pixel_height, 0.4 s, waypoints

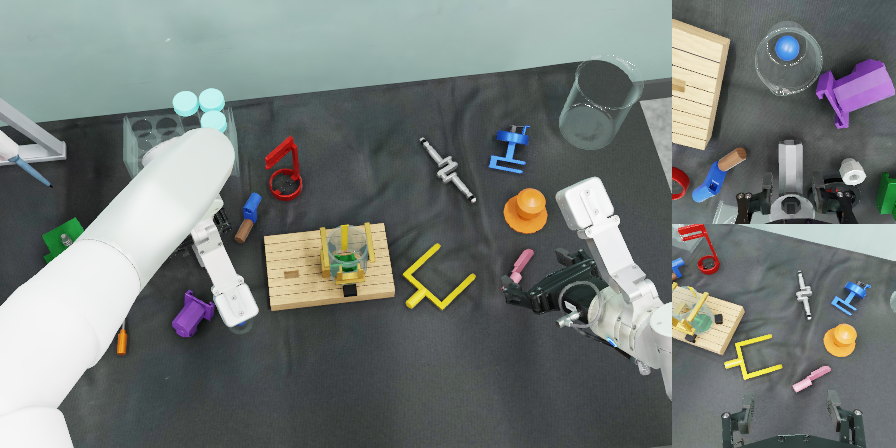R 239 911 384, -33 71 62, 88 0 47, 69. L -186 1029 480, -9 98 18, -89 1 -46, 38. Camera 1083, 0 90 44, 100 0 0

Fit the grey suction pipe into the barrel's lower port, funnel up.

R539272172500500500501 L200245030499500500501
